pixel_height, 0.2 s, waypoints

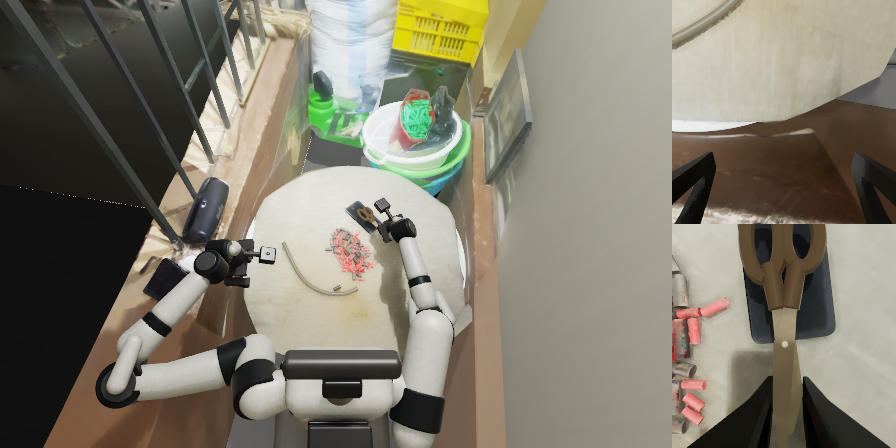R 200 1194 696, -28 87 39, 83 2 56, 18. L -229 1020 453, 17 99 0, 0 0 -100, 86. Camera 1242, 2 86 52, 100 -3 0

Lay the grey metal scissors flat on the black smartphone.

R376224051502503500482 L247271222500500500501
